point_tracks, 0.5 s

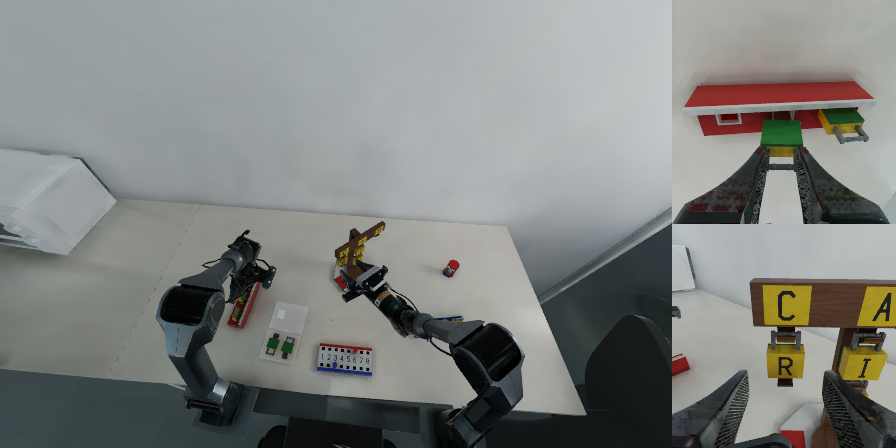R 47 140 833, -60 -51 61, 80 -46 39, 57. L -312 217 880, -30 67 68, -15 67 -73, 25. Camera 917, 2 -63 -78
0: (377.8, 294.6, 0.760)
1: (341.3, 275.3, 0.818)
2: (360.4, 262.2, 0.848)
10: (244.1, 269.6, 0.798)
11: (238.7, 295.6, 0.863)
12: (244.4, 283.9, 0.896)

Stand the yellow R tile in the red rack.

0: (377.8, 294.5, 0.760)
1: (341.2, 275.3, 0.818)
2: (360.5, 262.2, 0.848)
10: (242.9, 276.6, 0.794)
11: (239.6, 298.2, 0.871)
12: (243.7, 288.6, 0.894)
